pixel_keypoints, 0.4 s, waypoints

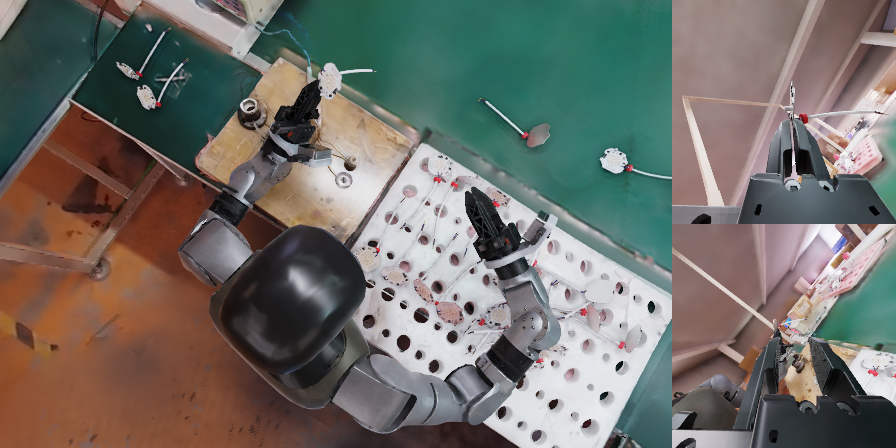R 206 -41 780, -47 -88 -1, 47 -26 85, 30. L -27 -212 809, 48 -64 -60, 66 -19 73, 2. Camera 987, 0 -17 -98

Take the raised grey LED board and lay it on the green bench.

R674566500634465504641456499 L419370505423262521415263529
